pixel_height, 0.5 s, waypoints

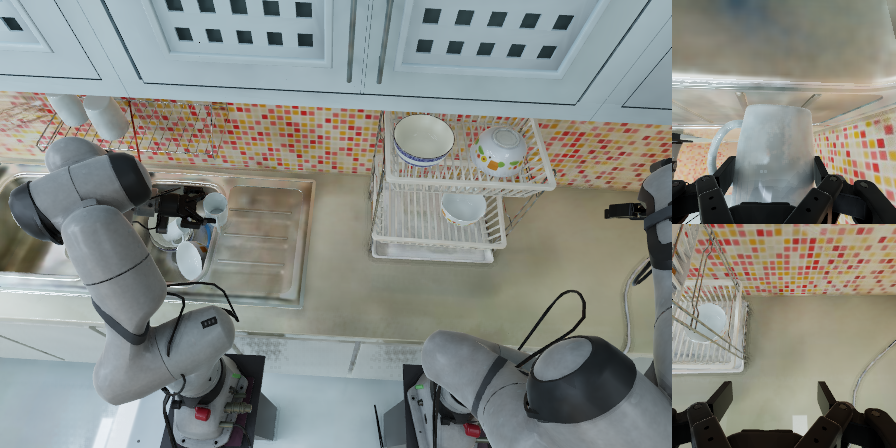R 675 715 470, 3 88 48, 100 0 -6, 88. L -364 1042 686, 92 38 13, -13 -3 99, 82. Camera 1109, 2 85 52, 100 -2 0

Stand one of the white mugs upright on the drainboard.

L233210056498500488460
